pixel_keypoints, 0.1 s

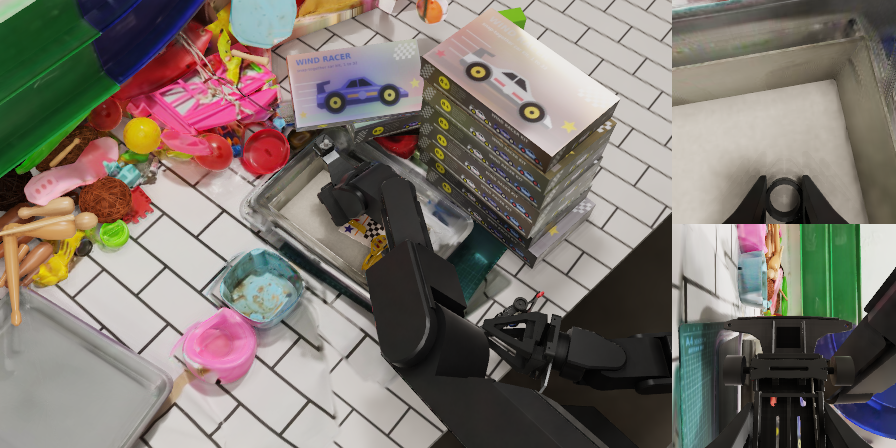R 225 157 1143, -95 -26 15, 0 -51 -86, 36. L -3 -44 1337, -36 6 93, 77 -55 33, 19. Camera 1151, 0 -51 -86

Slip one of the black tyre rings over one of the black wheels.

R733695500651663487653656514 L523443492503445492487461493
